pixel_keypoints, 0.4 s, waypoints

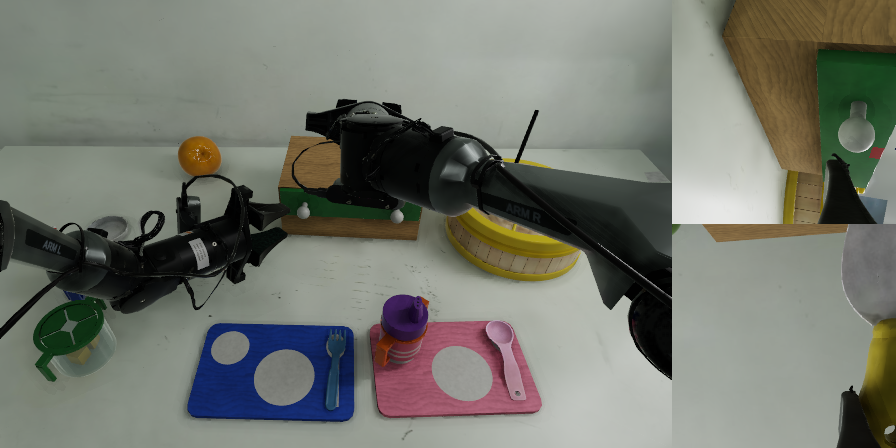R 39 -140 584, 3 -38 93, -99 -10 -1, 26. L -85 -3 639, 66 -28 69, 18 -84 -51, 35. Camera 520, 1 -74 -67

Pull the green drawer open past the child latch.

R532371500542346500517342500 L379530515451467511446517514
